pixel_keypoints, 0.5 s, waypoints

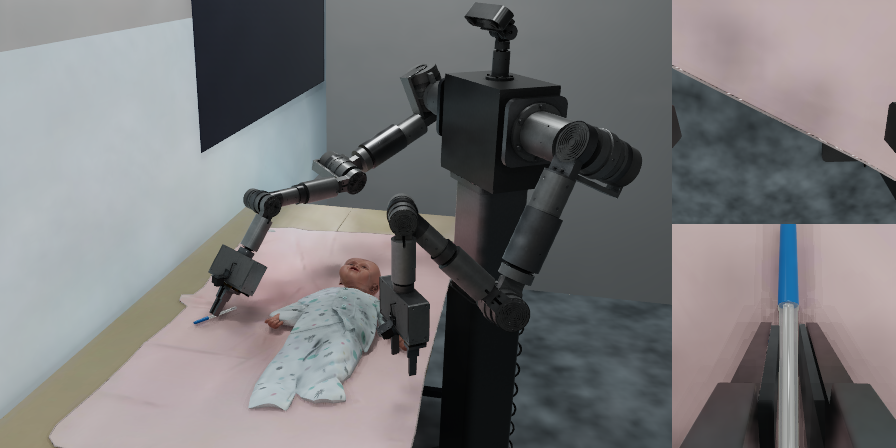R -304 218 1863, -46 88 -9, -65 -26 71, 7. L 139 276 1509, 3 94 34, -32 -32 89, 80. Camera 870, 0 -94 -34

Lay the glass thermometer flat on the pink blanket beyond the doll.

R403568501383633503379628500 L567622500558683500577718500
